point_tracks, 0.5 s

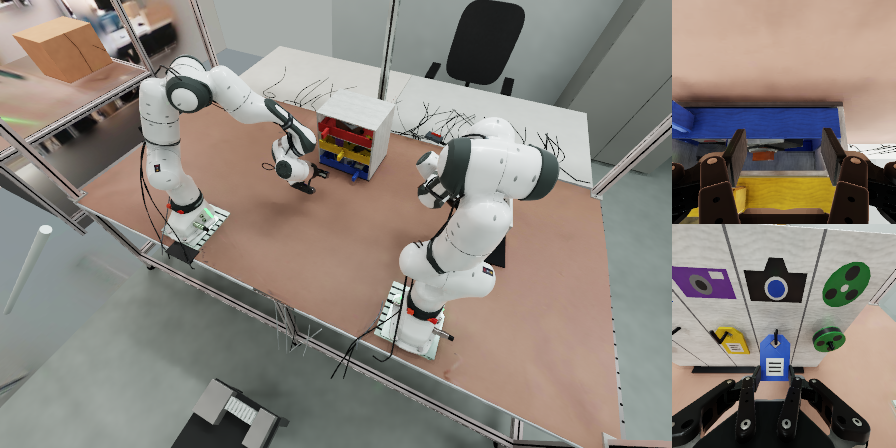R 554 -23 1153, 69 61 39, -35 75 -56, 47. L -72 -259 1400, 36 -16 92, -88 -38 28, 60. Camera 1069, 0 -59 -81
0: (457.3, 199.4, 1.106)
1: (473.5, 212.4, 1.172)
2: (472.2, 224.7, 1.134)
10: (310.5, 170.9, 1.290)
11: (314.3, 168.6, 1.411)
12: (328.4, 174.0, 1.389)

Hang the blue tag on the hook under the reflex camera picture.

0: (457.4, 199.8, 1.105)
1: (473.4, 210.9, 1.177)
2: (472.0, 226.8, 1.129)
